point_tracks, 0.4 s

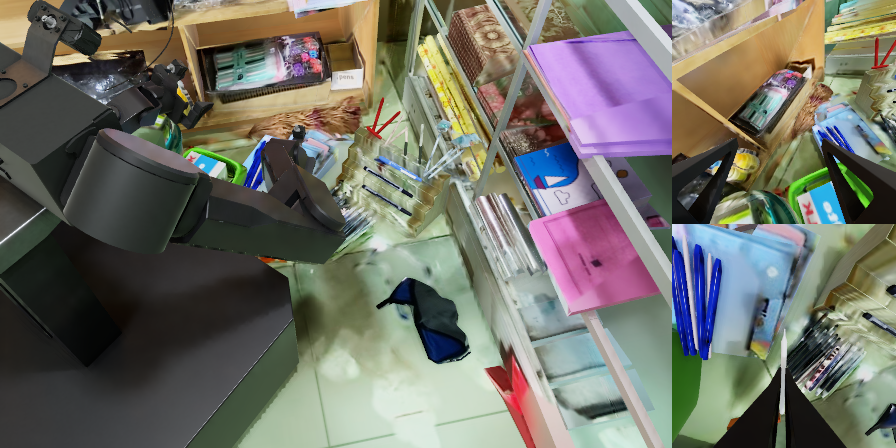R -91 -102 1376, 14 31 94, 97 13 -18, 4. L -329 -310 1312, 54 -38 75, 69 71 -13, 99. Camera 1181, 0 -58 -81
0: (288.4, 162.1, 1.263)
1: (294.3, 181.7, 1.379)
2: (303.7, 182.9, 1.374)
10: (154.7, 102.3, 1.222)
11: (211.7, 108.6, 1.304)
12: (178.3, 73.9, 1.320)

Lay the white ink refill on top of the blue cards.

0: (280.1, 148.4, 1.292)
1: (290.6, 167.8, 1.407)
2: (297.9, 169.5, 1.402)
